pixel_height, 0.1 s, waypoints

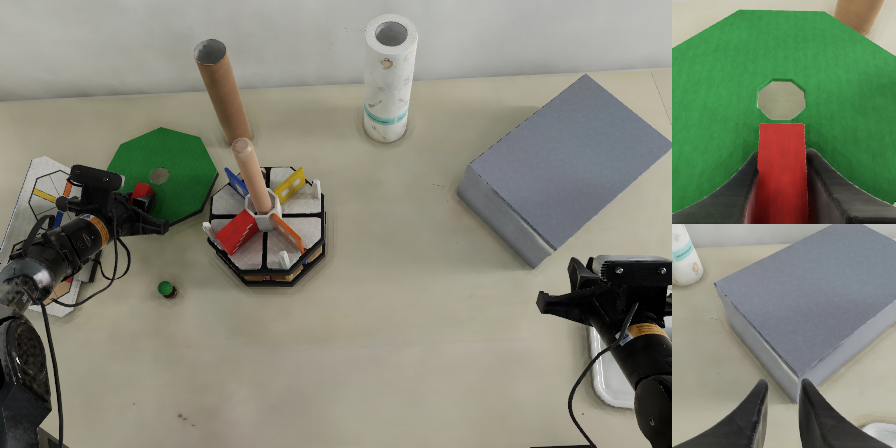R 318 654 210, -1 59 81, 100 3 -1, 17. L -344 789 379, 19 69 70, 96 0 -27, 22. Camera 865, -1 92 39, 100 2 0

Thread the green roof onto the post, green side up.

R585269211499500500499 L142191085501480498479
